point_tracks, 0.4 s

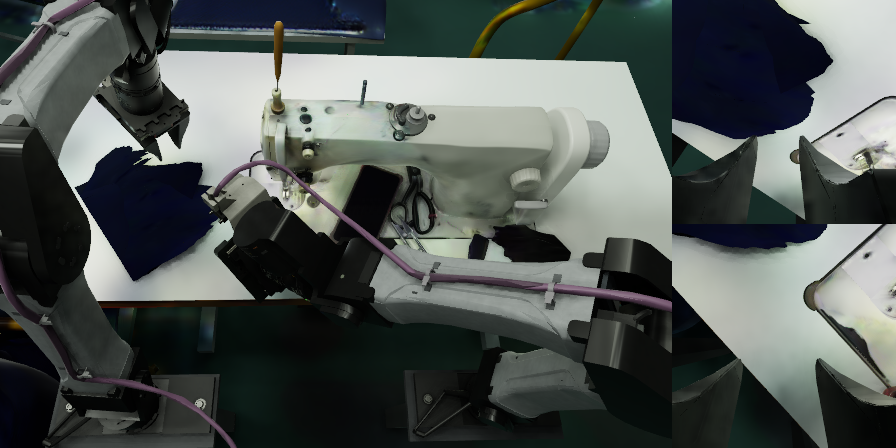R -114 48 651, -61 -19 77, 66 -67 35, 55. L -262 -120 679, -27 28 92, 67 -63 39, 31. Camera 712, 5 -43 -90
0: (303.3, 280.9, 0.559)
1: (239.1, 275.2, 0.638)
2: (276.1, 239.3, 0.665)
10: (156.6, 104.1, 0.569)
11: (177.9, 136.3, 0.689)
12: (150.2, 155.0, 0.669)

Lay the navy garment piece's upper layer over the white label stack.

0: (303.4, 280.6, 0.559)
1: (239.0, 275.2, 0.638)
2: (276.3, 238.9, 0.665)
10: (122.1, 88.0, 0.529)
11: (153.8, 122.7, 0.651)
12: (123.0, 142.1, 0.633)
